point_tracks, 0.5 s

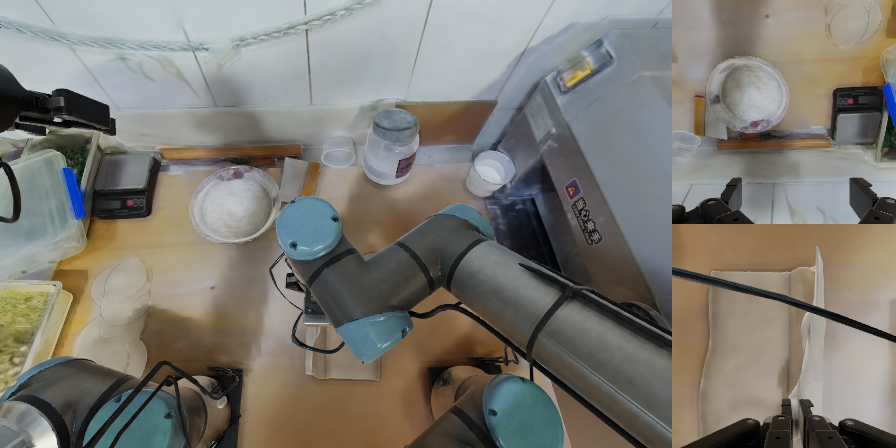R -25 135 639, 2 43 90, -100 -1 3, 9. L -348 -130 428, -2 -5 100, -100 1 -1, 88. Camera 766, 1 -43 -90
0: (319.9, 273.9, 0.531)
1: (331.1, 291.1, 0.639)
2: (316.5, 290.9, 0.640)
10: (-18.6, 96.5, 0.309)
11: (39.0, 128.3, 0.428)
12: (119.4, 127.6, 0.429)

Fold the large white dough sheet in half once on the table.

0: (345.0, 276.8, 0.539)
1: (348.3, 293.1, 0.648)
2: (338.5, 293.0, 0.648)
10: (-18.6, 96.4, 0.309)
11: (39.0, 128.3, 0.428)
12: (119.4, 127.6, 0.429)
